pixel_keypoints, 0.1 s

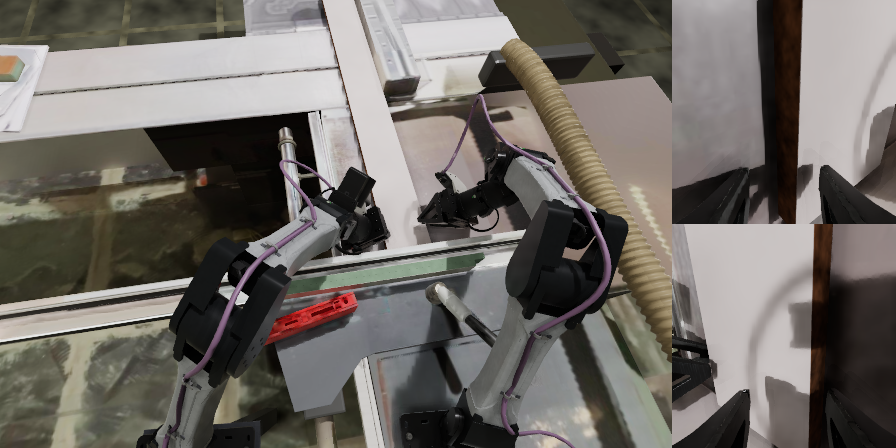R 212 -9 781, -64 32 70, 76 16 63, 39. L 98 29 777, 56 21 80, 80 -39 -46, 35. Camera 708, 3 -42 -90

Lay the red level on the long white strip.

R652442424592475433605479431 L517472399557485415537498414
